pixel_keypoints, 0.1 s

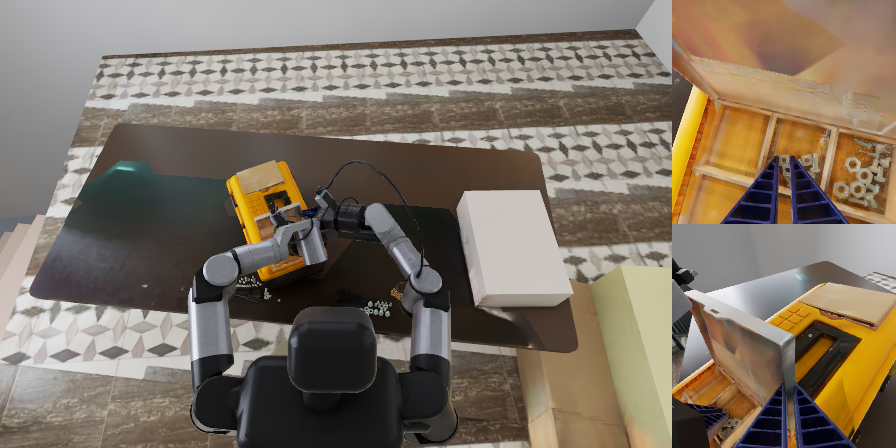R -113 -36 1308, -89 -13 44, 39 -73 56, 8. L -174 67 1335, -39 4 92, 79 -50 36, 11. Camera 1390, -1 -51 -86

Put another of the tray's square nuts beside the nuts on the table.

R498491500465486502467481498 L459531502452528501446533503
